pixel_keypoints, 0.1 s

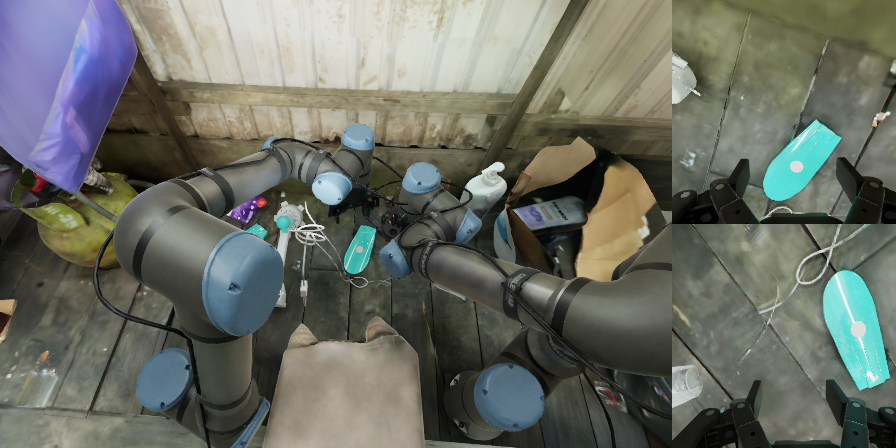R 183 62 1015, -3 54 84, -76 -56 33, 67. L 48 -17 1034, 0 57 82, 97 -21 15, 87. Camera 983, -1 -52 -86

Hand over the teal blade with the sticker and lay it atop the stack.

R566497506570541509546520504 L514451490527483494496497489
